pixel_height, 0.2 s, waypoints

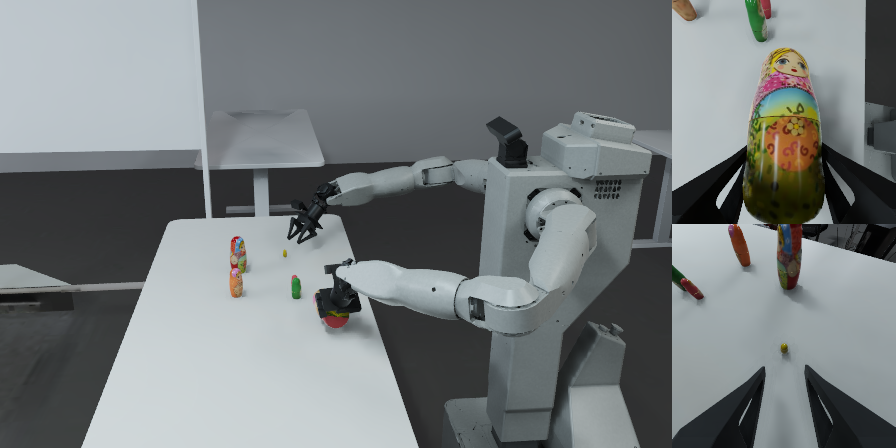R -146 856 2193, -56 61 -57, -71 1 71, 48. L -7 857 1639, -21 78 58, 95 2 30, 71. Base. Camera 911, 0 34 94, 100 0 0

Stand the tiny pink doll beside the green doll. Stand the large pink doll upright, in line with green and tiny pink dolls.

R295239056500500500502 L335317040500500500492 B500500501
